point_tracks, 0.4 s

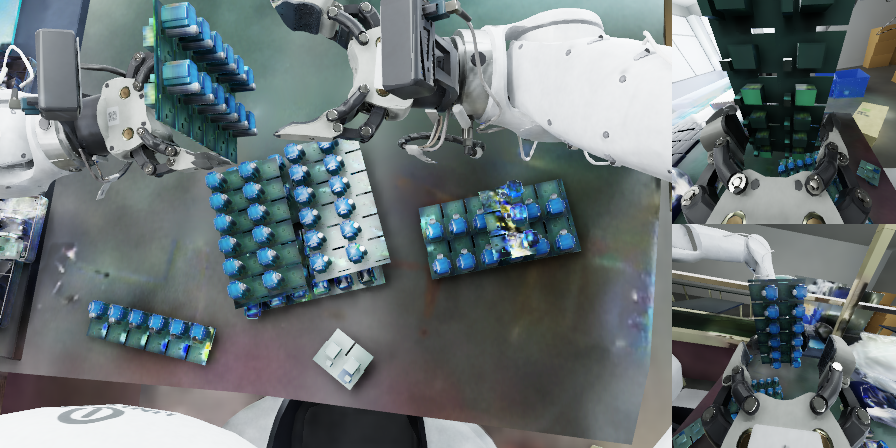R -49 -129 562, -100 -1 -9, 0 -100 9, 101. L -106 -112 610, 94 -13 -31, 10 99 -11, 100. Camera 843, -17 -26 -95
0: (418.0, 74.0, 0.572)
1: (276.5, 141.2, 0.556)
2: (277.6, 0.1, 0.567)
10: (109.4, 124.3, 0.647)
11: (225.5, 165.4, 0.604)
12: (214.5, 38.1, 0.617)

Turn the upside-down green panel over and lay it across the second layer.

0: (405.8, 74.0, 0.571)
1: (263.8, 141.6, 0.555)
2: (265.0, -0.2, 0.566)
10: (109.4, 124.7, 0.647)
11: (223.6, 143.9, 0.606)
12: (216.5, 59.9, 0.615)
